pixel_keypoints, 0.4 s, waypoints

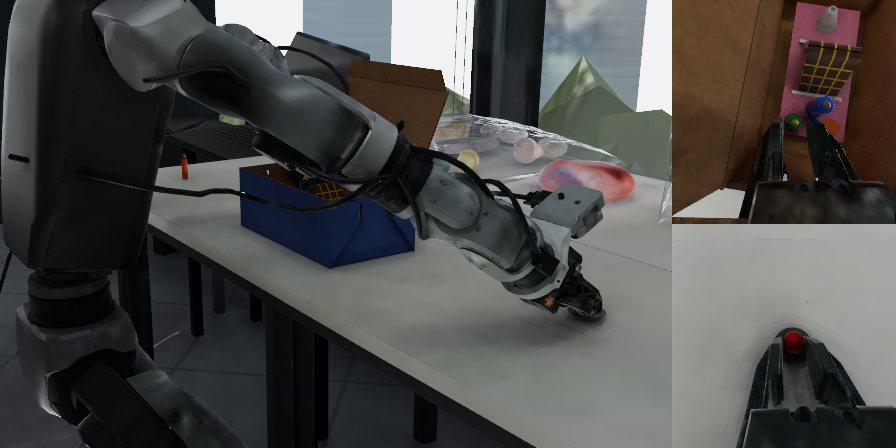R 247 79 864, 64 41 65, 61 24 -76, 19. L -36 -55 1178, 37 92 -13, -72 19 -66, 20. Camera 326, 0 -96 -27

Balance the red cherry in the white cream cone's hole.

R685522496734589492755600504 L441308499463429500483423497
